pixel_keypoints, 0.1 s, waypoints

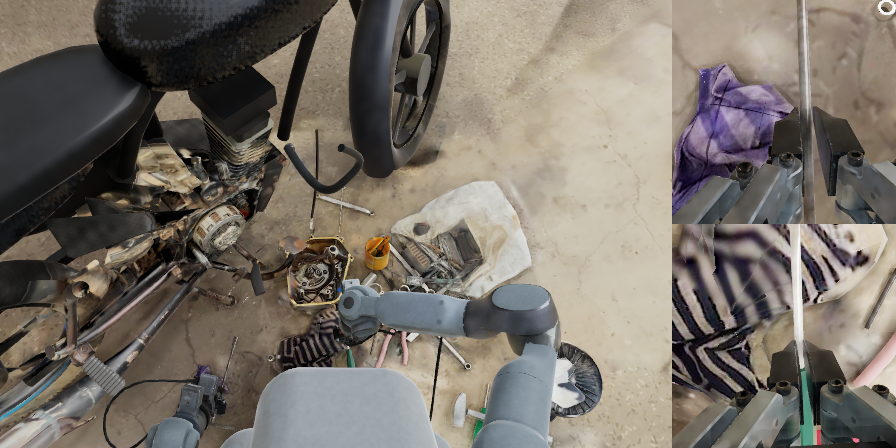R 32 316 1412, -7 47 88, 99 -10 13, 5. L -291 418 1356, 11 -6 99, 98 17 -10, 9. Camera 1475, 2 -48 -88

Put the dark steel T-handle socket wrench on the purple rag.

R510657505503678505509677504 L361777500383750500375746499
